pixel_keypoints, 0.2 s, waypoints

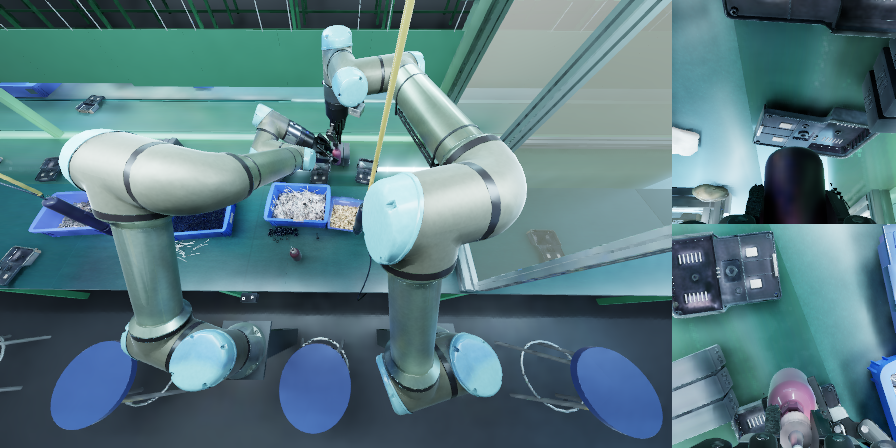R 3 -312 763, 0 45 89, -39 82 -41, 19. L -4 -280 828, 82 26 51, 1 -89 45, 37. Camera 756, 0 -45 -89

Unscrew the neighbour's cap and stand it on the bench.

R501333496502374491500380502 L474379500499397490499402510
